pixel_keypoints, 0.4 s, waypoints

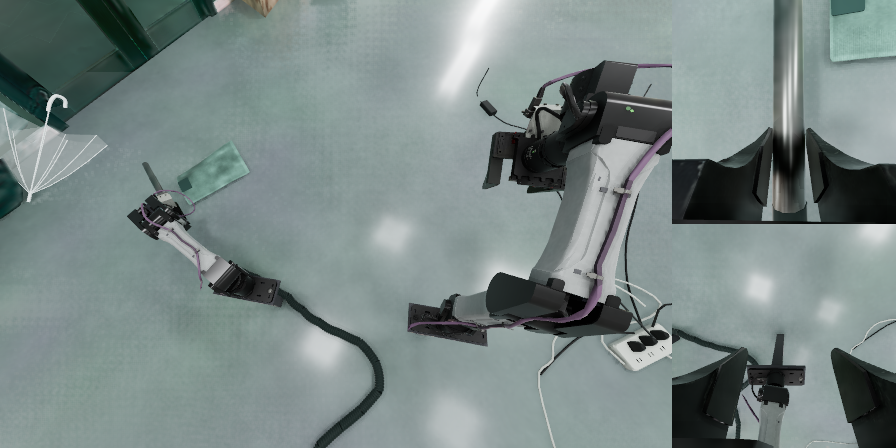R 379 -86 532, 15 0 99, 98 13 -15, 87. L -773 -32 1158, -61 -34 72, 78 -44 45, 34. Camera 1105, -10 -44 -89

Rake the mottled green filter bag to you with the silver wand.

R710425500 L349514548350505548346507561
